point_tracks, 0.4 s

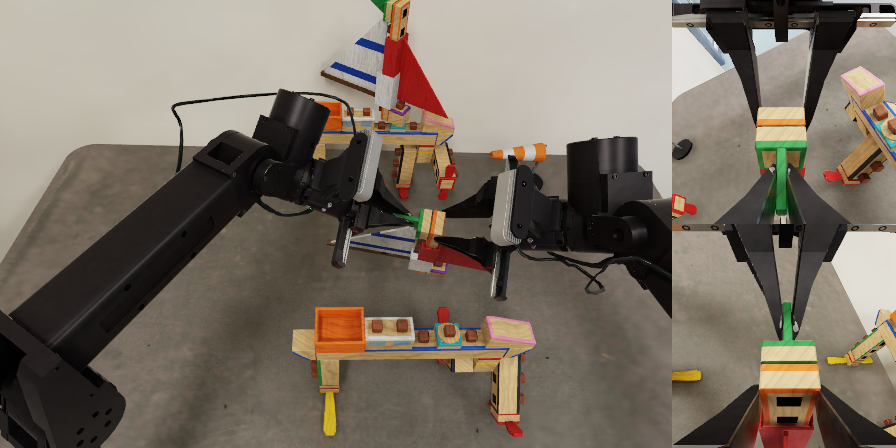R 138 4 566, -78 1 63, 22 -93 29, 31. L 86 -7 570, 88 31 36, -20 93 -29, 5. Camera 716, 1 -65 -76
0: (546.1, 226.1, 0.490)
1: (441.6, 246.0, 0.558)
2: (447.7, 208.6, 0.573)
10: (319.6, 187.4, 0.526)
11: (401.8, 228.2, 0.566)
12: (404.9, 209.7, 0.573)

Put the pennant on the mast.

0: (546.7, 226.3, 0.489)
1: (443.2, 235.2, 0.560)
2: (445.5, 220.6, 0.566)
10: (317.7, 184.0, 0.525)
11: (399.7, 225.9, 0.564)
12: (402.6, 211.5, 0.571)
